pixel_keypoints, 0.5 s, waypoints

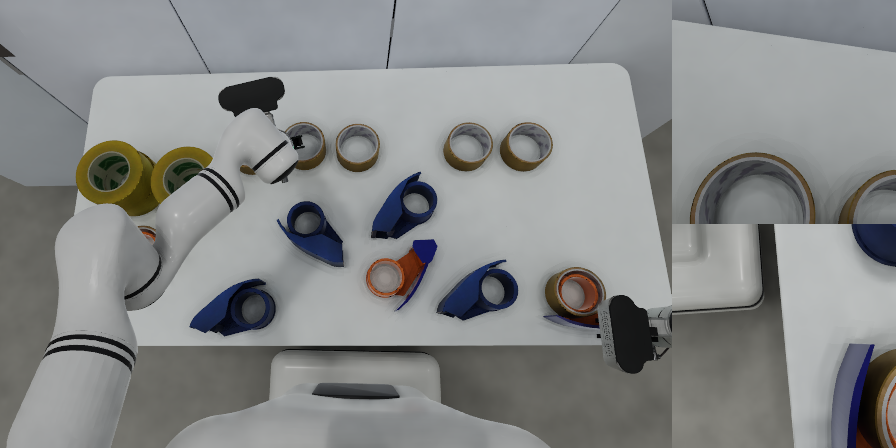R 475 185 754, 5 25 97, 5 -97 25, 15. L -111 -157 852, -8 -19 98, 97 -25 3, 15. Camera 849, -4 -24 -97

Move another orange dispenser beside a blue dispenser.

R810655505766664507765647502 L442382489453378491438384491
